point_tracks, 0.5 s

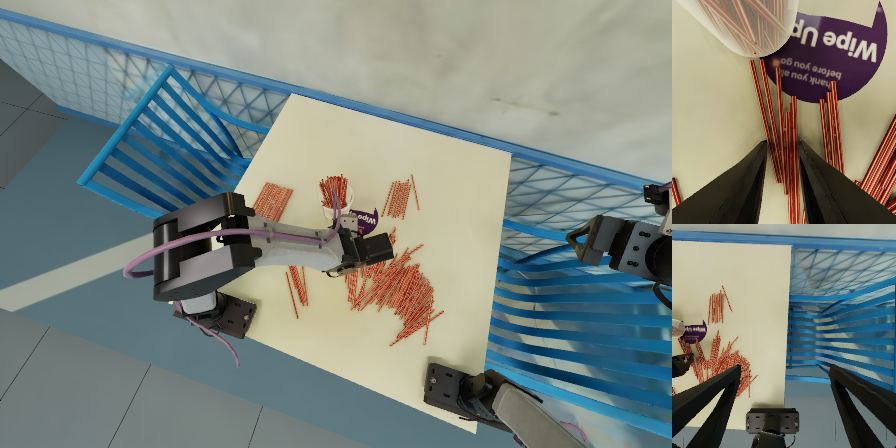R 421 34 398, 14 -7 99, 96 27 -12, 90. L 21 72 710, 2 -2 100, 100 5 -2, 31. Camera 699, 0 -38 -93
0: (706.2, 263.7, 0.279)
1: (569.3, 236.6, 0.404)
2: (645.5, 256.1, 0.391)
10: (344.1, 255.9, 0.590)
11: (352.6, 250.2, 0.709)
12: (334.4, 249.4, 0.710)

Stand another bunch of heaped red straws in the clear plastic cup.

0: (706.2, 263.8, 0.279)
1: (569.2, 236.6, 0.404)
2: (645.4, 256.1, 0.391)
10: (343.2, 256.4, 0.593)
11: (349.6, 251.7, 0.713)
12: (335.9, 251.2, 0.714)
